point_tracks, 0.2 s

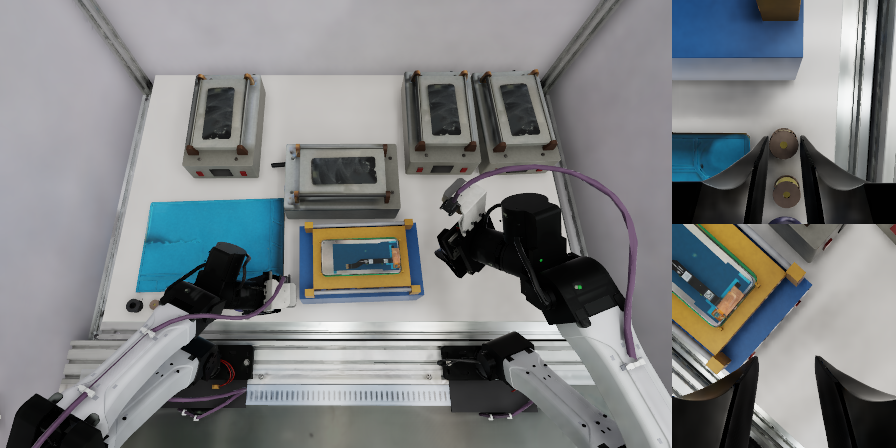R 211 37 677, -49 -24 84, 72 -66 23, 45. L -128 171 807, 72 19 67, 5 95 -32, 22. Camera 844, 0 -34 -94
0: (503.6, 264.6, 0.576)
1: (436.5, 255.1, 0.669)
2: (458.5, 232.1, 0.684)
10: (230.4, 296.9, 0.727)
11: (279.0, 309.3, 0.801)
12: (279.1, 290.3, 0.814)

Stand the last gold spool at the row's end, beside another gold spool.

0: (503.6, 264.7, 0.576)
1: (436.3, 255.4, 0.669)
2: (458.6, 232.1, 0.684)
10: (230.2, 297.3, 0.727)
11: (278.7, 305.2, 0.805)
12: (278.8, 296.2, 0.811)
